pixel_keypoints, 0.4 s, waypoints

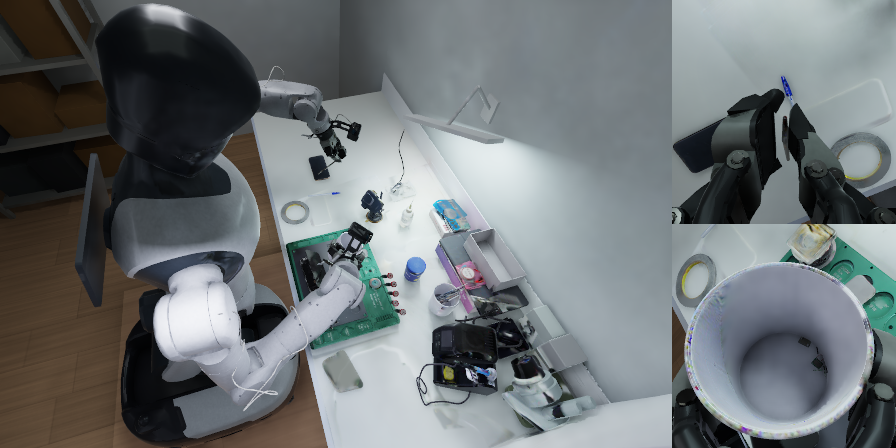R 32 80 1076, 6 -34 94, 84 53 14, 94. L 11 -243 1249, 41 59 70, -20 80 -56, 3. Camera 1085, 1 -58 -82

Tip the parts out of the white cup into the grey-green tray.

R513588461506550469522574464 L489366500502406503504402498
